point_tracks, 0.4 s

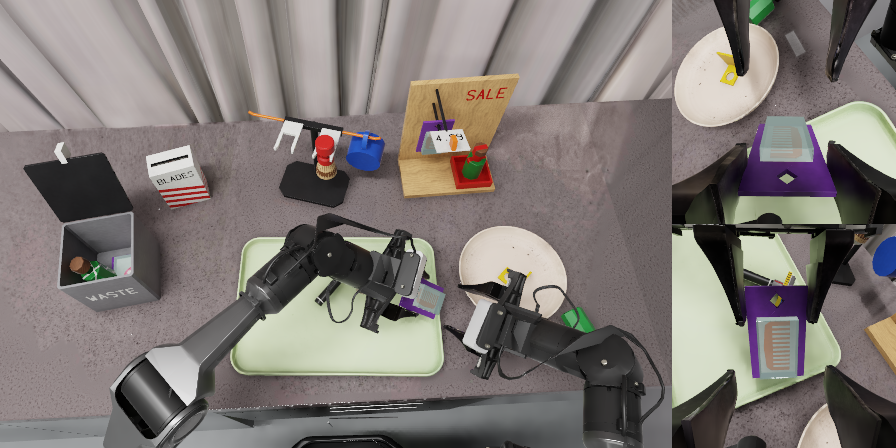R 193 132 727, -60 -16 79, 37 -92 10, 60. L 125 112 758, 69 35 63, -35 93 -14, 56. Camera 848, -2 -46 -89
0: (531.0, 335.5, 0.633)
1: (450.8, 333.1, 0.723)
2: (468.6, 284.9, 0.731)
10: (364.4, 271.5, 0.682)
11: (405.2, 315.0, 0.753)
12: (420.3, 270.7, 0.763)

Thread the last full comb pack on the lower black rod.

10: (363.8, 271.5, 0.680)
11: (406.1, 312.3, 0.750)
12: (419.2, 274.0, 0.759)
